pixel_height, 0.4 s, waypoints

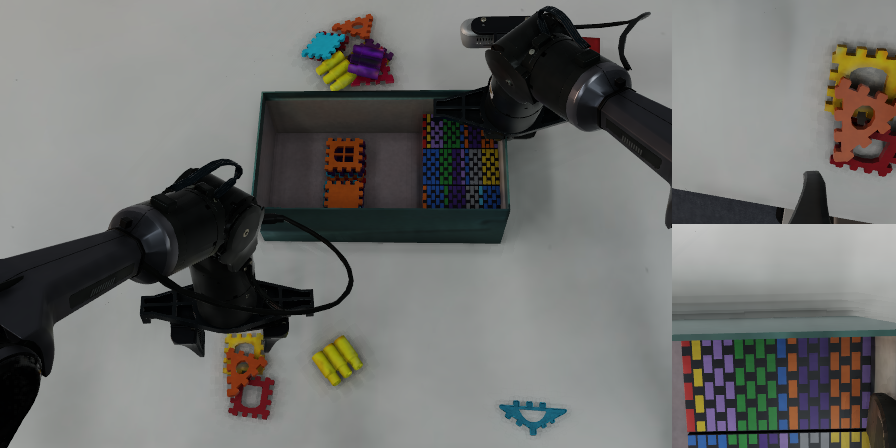R 130 779 457, 1 97 24, 100 0 -5, 2. L -172 765 207, -13 97 -21, 99 15 7, 61. Camera 856, -8 91 40, 100 8 0

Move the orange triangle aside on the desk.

R503129077500500500498 L247365018499499495501
